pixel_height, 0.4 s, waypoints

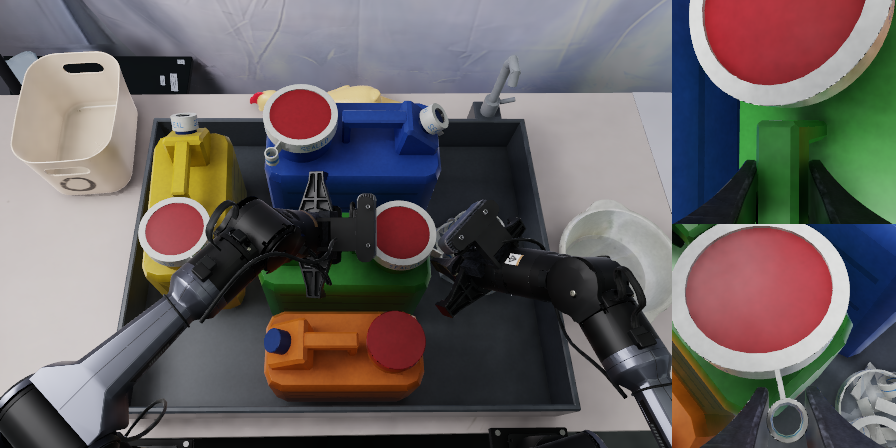R 163 678 266, -47 78 43, 67 0 74, 18. L 10 680 302, 36 85 38, -1 41 -91, 26. Camera 920, 1 91 42, 100 -1 0

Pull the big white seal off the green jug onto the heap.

R455249276498501500482 L338235239500499500474
